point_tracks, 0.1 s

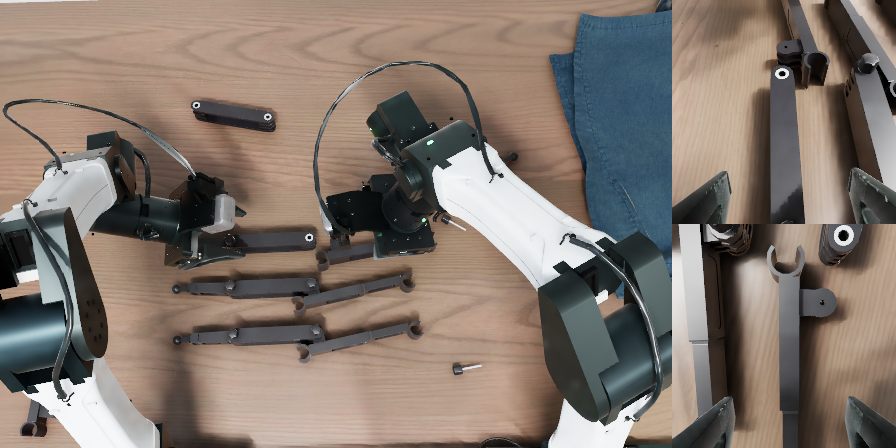R 56 17 877, -30 38 87, -20 -92 34, 52. L -137 14 891, 82 17 54, 3 94 -34, 59. Camera 907, -2 -34 -94
0: (413.4, 199.8, 0.772)
1: (383.1, 261.4, 0.865)
2: (371.6, 212.1, 0.889)
10: (151.2, 218.8, 0.825)
11: (235.5, 261.5, 0.877)
12: (237.0, 207.4, 0.904)

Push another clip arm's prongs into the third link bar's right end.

0: (410.8, 206.5, 0.786)
1: (381.9, 268.3, 0.877)
2: (370.5, 219.7, 0.903)
10: (160.3, 223.9, 0.835)
11: (242.7, 267.9, 0.885)
12: (244.6, 214.2, 0.914)
